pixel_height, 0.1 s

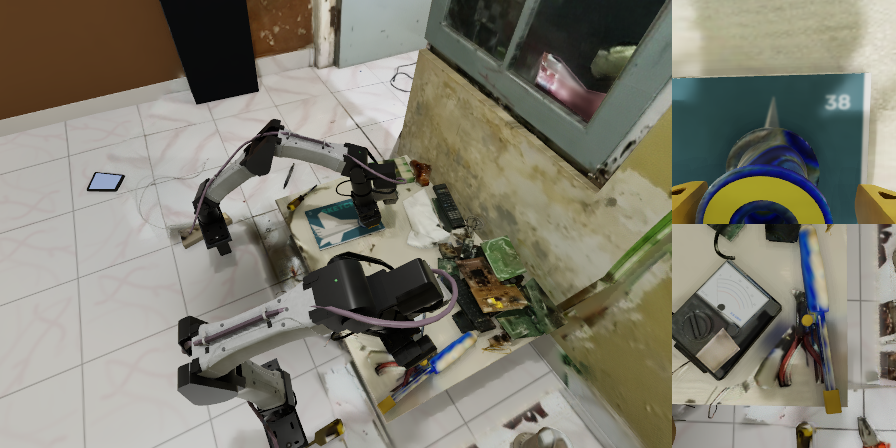R 125 621 247, 45 86 23, 46 -1 -89, 94. L 102 889 706, 19 98 7, 30 1 -95, 61. Camera 938, 0 80 60, 100 0 0

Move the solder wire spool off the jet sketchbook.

R404321316 L366215040500499501499
